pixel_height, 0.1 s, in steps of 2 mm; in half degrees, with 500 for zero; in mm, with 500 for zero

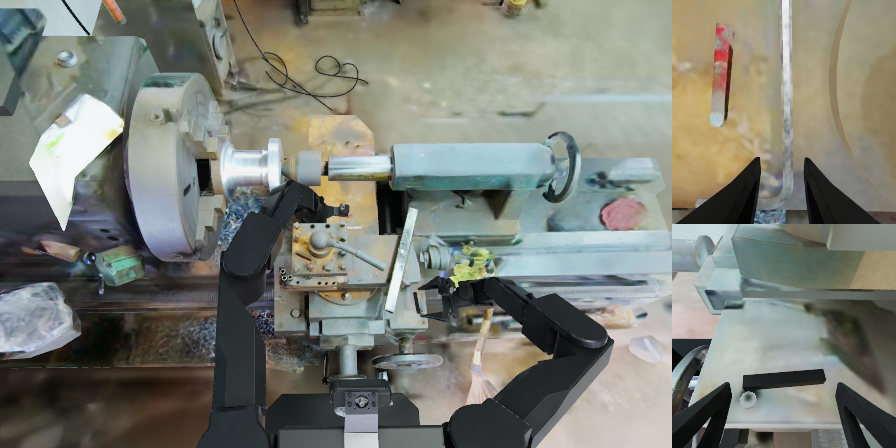R 267 1269 349, -88 47 0, -1 -1 100, 76. L -27 1209 560, 26 96 4, 1 4 -100, 31. Camera 2188, 1 91 42, 100 -1 0

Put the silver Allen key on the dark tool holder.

R423302460500500500501 L321226490500500500497
